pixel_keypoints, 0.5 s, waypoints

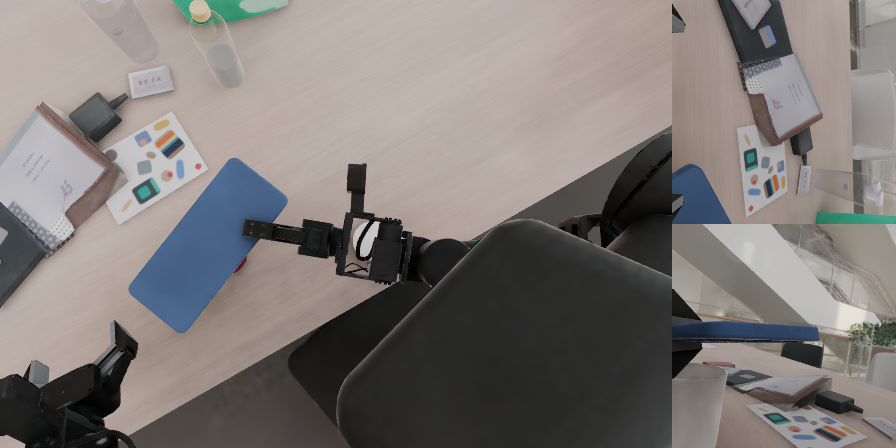R -127 8 684, -99 -16 3, 3 4 100, 10. L -357 158 608, -38 -61 69, 89 -45 10, 106. Camera 833, 0 -17 -99

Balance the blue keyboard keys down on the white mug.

R488529538415510542418512526 L244786500289636500201701500
